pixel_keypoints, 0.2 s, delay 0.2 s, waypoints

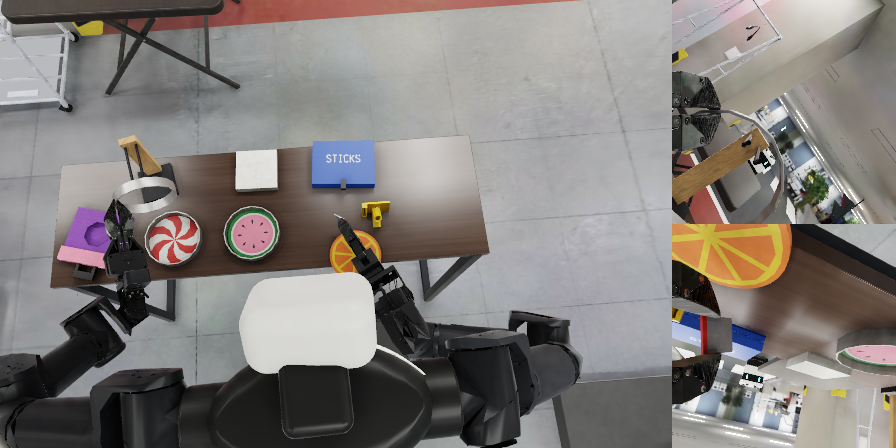R 21 3 1241, -40 -68 61, -37 -49 -79, 39. L -507 -45 1148, -23 -96 12, 81 -12 58, 3. Camera 1269, -1 -30 -95

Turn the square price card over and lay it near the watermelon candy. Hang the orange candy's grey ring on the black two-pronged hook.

R520551505504501493500496518 L288519517282444514275445518
